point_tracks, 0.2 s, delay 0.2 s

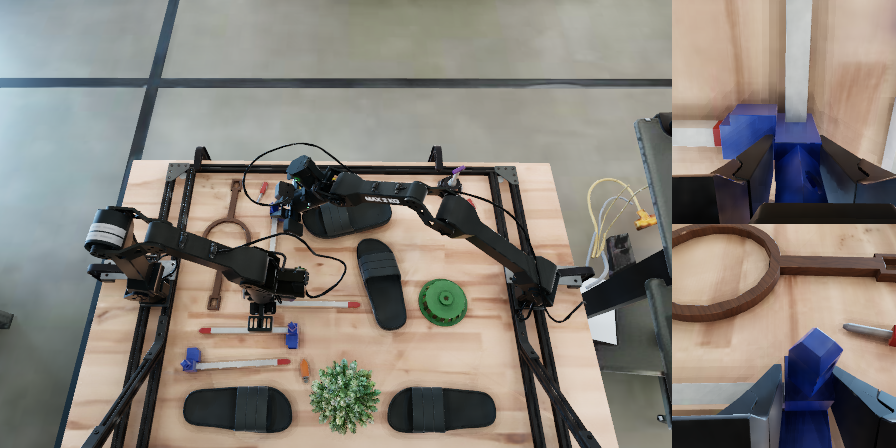R -163 -36 1148, -79 25 56, 1 -90 43, 22. L -169 187 1040, -3 43 90, 0 90 -43, 22. Camera 1054, 0 -43 -90
0: (308.7, 197.9, 1.080)
1: (274.5, 217.8, 1.139)
2: (275.6, 203.8, 1.157)
10: (259.6, 286.3, 0.932)
11: (265.7, 309.5, 1.031)
12: (267.0, 292.5, 1.049)

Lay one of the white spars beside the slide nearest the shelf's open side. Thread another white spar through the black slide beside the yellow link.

0: (309.5, 193.7, 1.085)
1: (275.7, 209.5, 1.150)
2: (276.3, 202.9, 1.158)
10: (259.1, 293.6, 0.925)
11: (265.5, 312.1, 1.029)
12: (266.2, 304.0, 1.037)
